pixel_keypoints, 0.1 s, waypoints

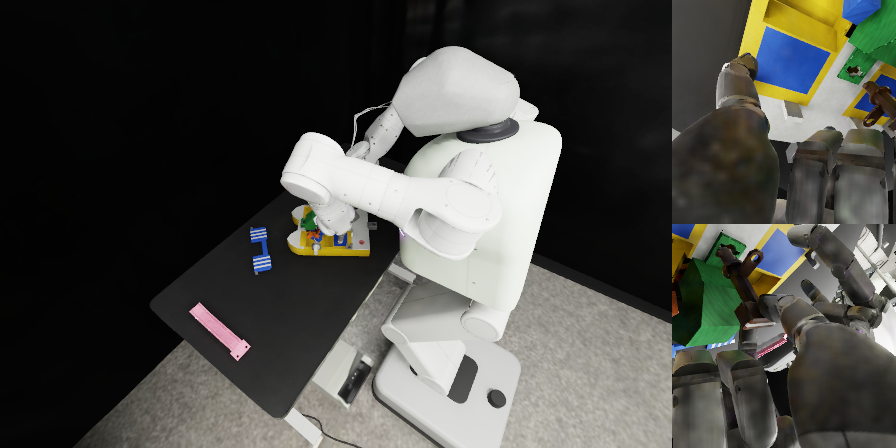R 5 -60 1144, -2 93 35, 100 4 -3, 11, tips -40 -86 193, -40 -104 194, -24 -79 96, -4 -83 91, 16 -88 80. L 23 23 1125, -28 49 83, 39 -73 56, 92, tips -57 44 199, -59 153 198, -25 76 100, -5 79 94, 14 83 85. Camera 935, 0 -67 -74

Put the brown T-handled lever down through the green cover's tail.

R502432500498478499503479499t500500500i500500500r500500500l500500500 L517485500513491503500527498t500501500i500499500r500500500
